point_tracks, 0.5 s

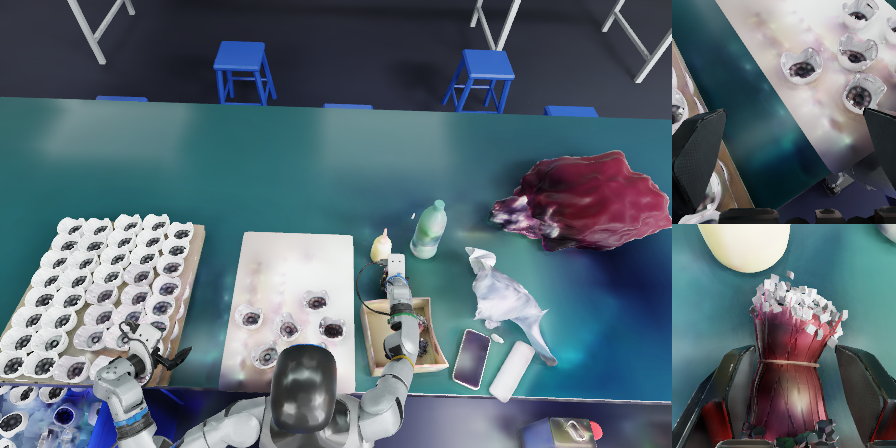R 181 174 1281, 6 -7 100, 100 0 -6, 48. L -382 276 954, 42 -24 87, 85 43 -30, 82. Camera 1180, 2 -57 -82
0: (396.3, 287.2, 1.161)
1: (382.1, 278.6, 1.283)
2: (403.7, 278.8, 1.279)
10: (130.7, 368.2, 0.849)
11: (190.8, 351.6, 0.939)
12: (159.2, 329.6, 0.969)

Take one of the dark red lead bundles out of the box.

0: (395.1, 286.4, 1.162)
1: (377.9, 277.6, 1.285)
2: (406.6, 277.0, 1.278)
